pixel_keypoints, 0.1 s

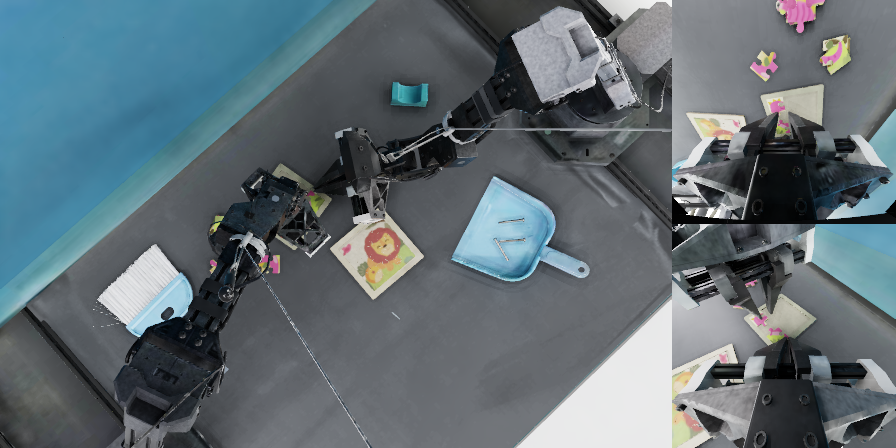R -26 -59 1407, -83 25 49, -20 -97 15, 0. L -74 -8 1387, 2 14 99, -71 -70 11, 15. Camera 1396, 0 -16 -99

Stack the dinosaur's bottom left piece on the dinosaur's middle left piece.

L456469498455476498469495498
